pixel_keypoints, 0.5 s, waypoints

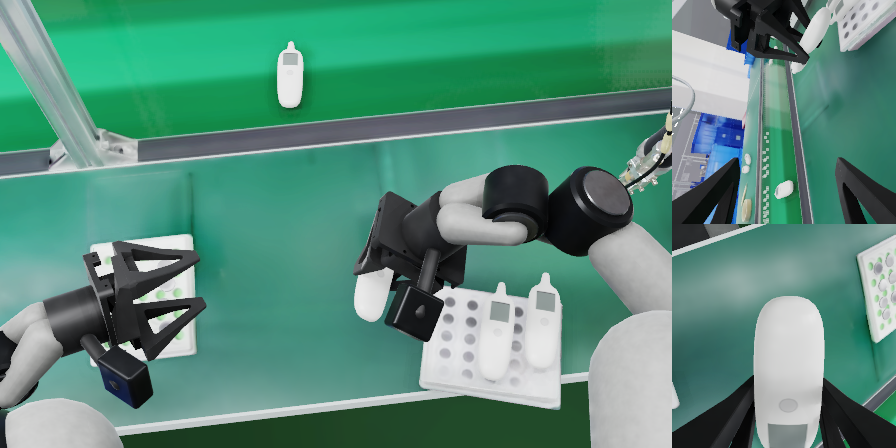R 43 53 791, -50 45 74, -84 -44 -31, 37. L -145 59 732, 88 -29 38, -2 78 63, 61. Camera 860, 0 -45 -89

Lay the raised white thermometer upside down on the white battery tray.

R636547511623623520585609540 L234649500360633502351540498
